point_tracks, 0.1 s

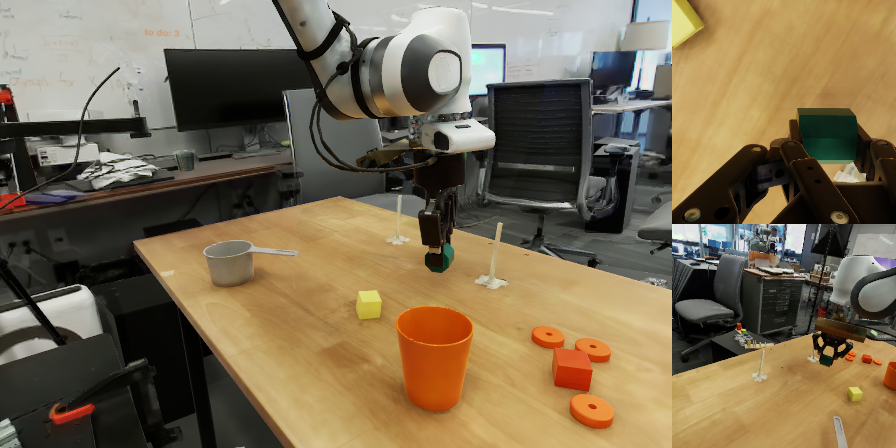R 163 49 666, 8 95 30, 45 -30 84, 38. Camera 313, -5 -95 -30
0: (439.7, 180.3, 0.631)
1: (435.0, 262.3, 0.642)
2: (444.3, 248.8, 0.691)

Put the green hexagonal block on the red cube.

0: (449.8, 170.1, 0.596)
1: (446.0, 252.4, 0.623)
2: (449.0, 247.7, 0.641)
